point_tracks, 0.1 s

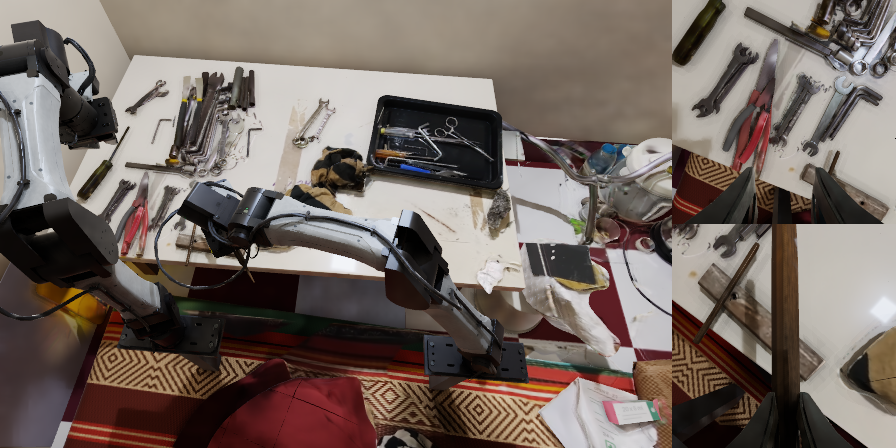R -221 20 817, -38 7 92, 84 -40 37, 12. L -444 -160 762, -12 19 97, 95 -27 17, 30. Camera 863, 2 -49 -87
0: (236.8, 230.7, 0.706)
1: (220.7, 237.1, 0.811)
2: (235.5, 230.7, 0.823)
10: (70.4, 110.9, 0.645)
11: (117.7, 137.2, 0.766)
12: (90.1, 143.4, 0.757)

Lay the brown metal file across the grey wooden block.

0: (222.4, 236.3, 0.733)
1: (215.4, 237.3, 0.844)
2: (224.6, 233.8, 0.849)
10: (70.5, 110.8, 0.645)
11: (117.9, 137.0, 0.766)
12: (89.8, 143.3, 0.757)
